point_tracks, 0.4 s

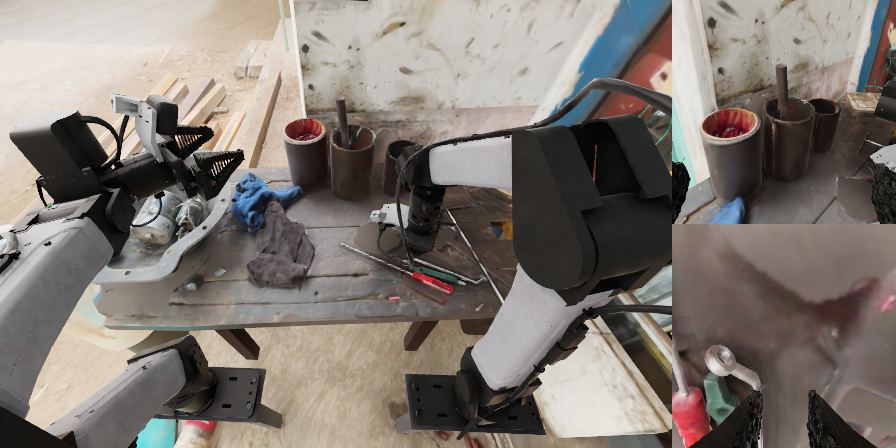R 185 53 641, 13 60 79, 43 -75 50, 26. L -186 -127 455, 70 -51 51, 72 52 -46, 94. Camera 575, -2 -62 -78
0: (423.8, 214.4, 0.547)
1: (414.6, 255.8, 0.630)
2: (420.5, 239.6, 0.653)
10: (142.6, 176.5, 0.394)
11: (240.4, 159.9, 0.428)
12: (202.9, 131.8, 0.481)

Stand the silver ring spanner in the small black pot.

0: (425.9, 218.5, 0.540)
1: (418.2, 263.3, 0.615)
2: (423.8, 247.3, 0.641)
10: (142.6, 176.4, 0.394)
11: (240.4, 159.9, 0.428)
12: (202.8, 131.7, 0.481)
